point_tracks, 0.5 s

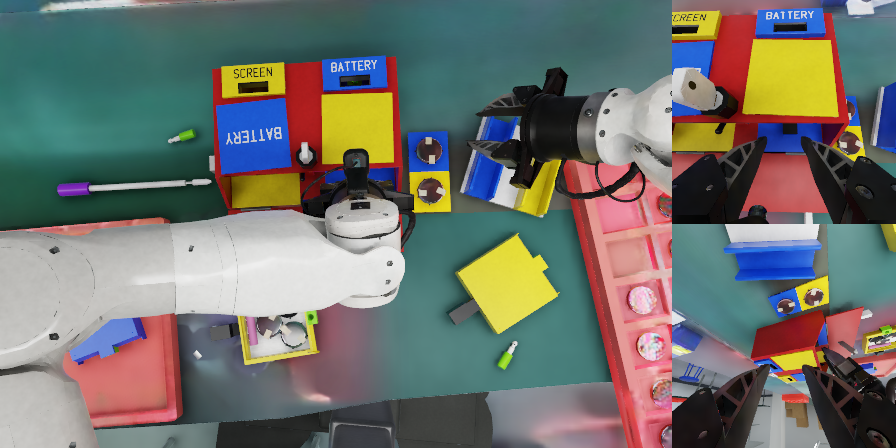R 186 -130 681, -58 -15 80, -34 94 -7, 41. L 28 -54 775, 2 -35 94, 100 -5 -4, 43. Camera 868, -5 -9 -99
0: (562.4, 125.4, 0.584)
1: (485.2, 103.9, 0.683)
2: (470.1, 146.8, 0.679)
10: (356.3, 214.5, 0.662)
11: (376.1, 186.6, 0.773)
12: (334.0, 188.8, 0.776)

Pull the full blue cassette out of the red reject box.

0: (562.1, 125.5, 0.585)
1: (485.0, 103.7, 0.683)
2: (469.8, 147.0, 0.679)
10: (362.8, 208.7, 0.671)
11: (382.1, 182.0, 0.782)
12: (339.7, 184.3, 0.785)
